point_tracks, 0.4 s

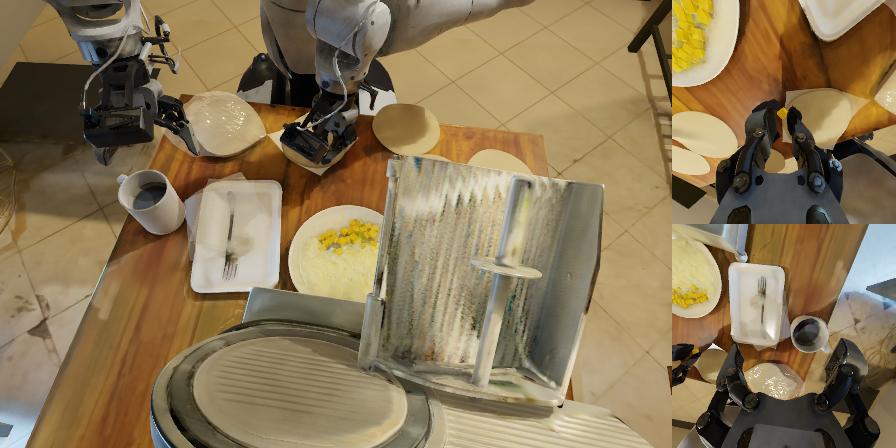R -268 -93 594, 7 81 58, -99 13 -6, 119. L -16 -132 746, -14 62 77, -81 -52 27, 10. Camera 664, 0 -45 -89
0: (125.4, 78.3, 0.524)
1: (202.9, 155.8, 0.598)
2: (107.2, 166.6, 0.589)
10: (336.5, 97.6, 0.653)
11: (320.7, 149.5, 0.750)
12: (333.8, 157.2, 0.742)

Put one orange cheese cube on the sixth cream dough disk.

0: (125.6, 78.1, 0.524)
1: (203.2, 155.6, 0.598)
2: (107.3, 166.5, 0.589)
10: (327.3, 77.9, 0.713)
11: (313.3, 126.6, 0.811)
12: (322.6, 134.0, 0.803)
